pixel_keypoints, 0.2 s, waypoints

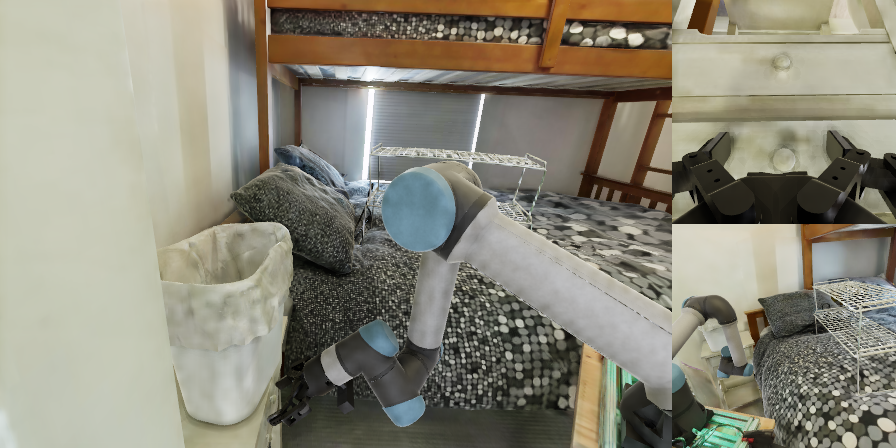R -132 393 716, -79 57 21, -1 33 -94, 85. Camera 475, 3 -94 -33

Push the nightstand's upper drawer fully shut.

R482728500444738503435802494
